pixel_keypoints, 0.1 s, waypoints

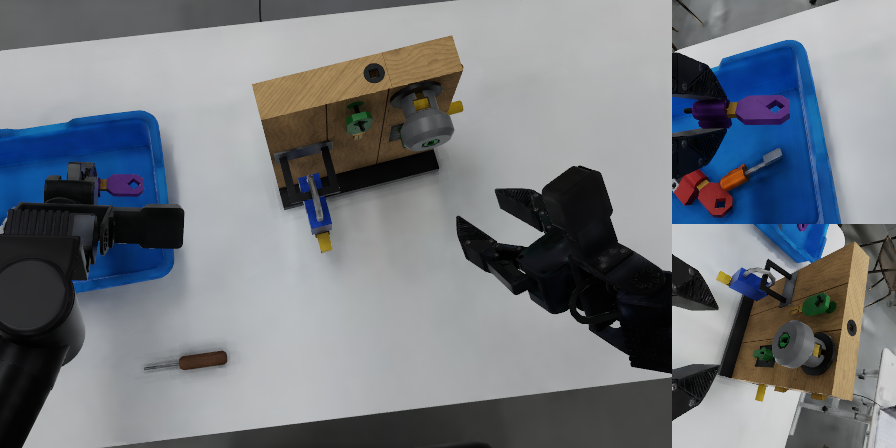R 163 -10 923, -44 -37 82, 82 -54 20, 49. L -326 -47 1089, -17 -25 95, -8 97 23, 27. Camera 1178, 0 -22 -98

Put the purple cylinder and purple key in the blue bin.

R718552500620514499672460500 L229477509240452504239430509
